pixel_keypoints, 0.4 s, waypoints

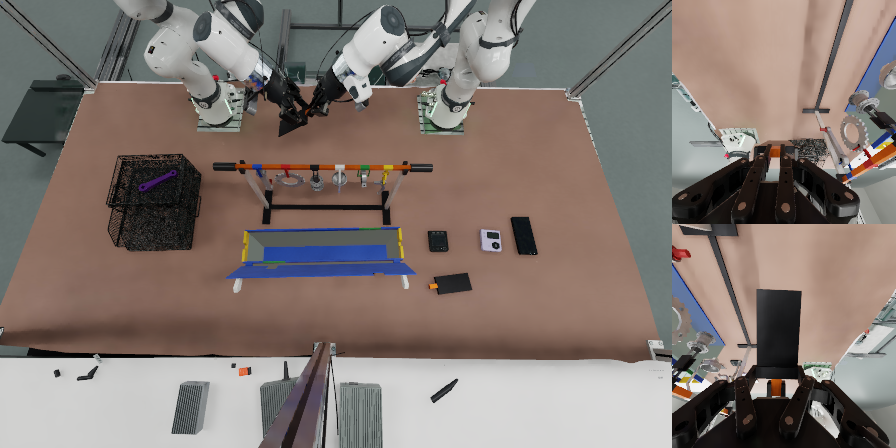R -101 -357 883, 58 26 77, 1 -95 32, 67. L -81 -362 865, -59 25 77, -2 95 -32, 17. Camera 1050, 0 -31 -95

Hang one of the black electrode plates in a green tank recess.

R442301498469357494470317501 L496297499475337502475328496
